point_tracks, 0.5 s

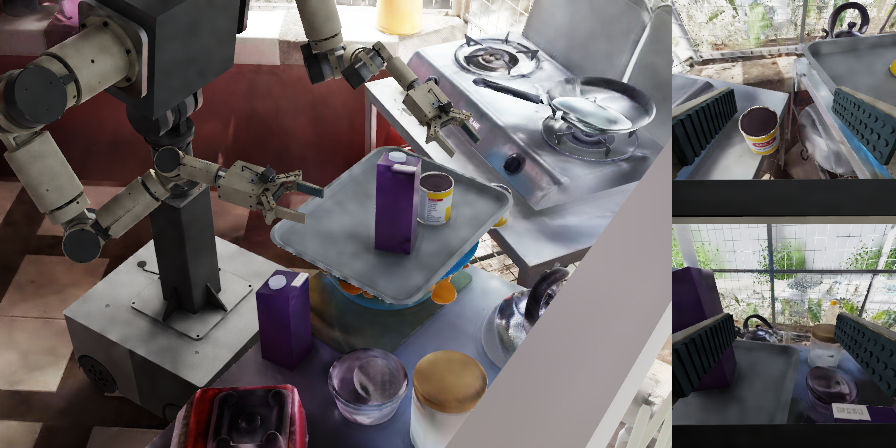R -40 -33 1630, 92 29 -27, -39 58 -71, 75. L 297 -173 2010, 60 76 -26, -75 42 -51, 75. Base. Camera 1326, 0 -77 -63
0: (256.7, 188.3, 1.663)
1: (324.9, 192.0, 1.664)
2: (303.9, 220.8, 1.596)
10: (433.3, 110.2, 2.041)
11: (452.1, 156.1, 1.985)
12: (480.1, 140.6, 2.034)
base: (0.000, 0.000, 0.000)

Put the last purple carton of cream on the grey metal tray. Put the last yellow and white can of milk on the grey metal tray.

0: (248.6, 196.2, 1.664)
1: (316.7, 201.0, 1.663)
2: (294.2, 230.1, 1.596)
10: (436.7, 115.9, 2.056)
11: (456.8, 161.3, 2.001)
12: (483.8, 145.1, 2.051)
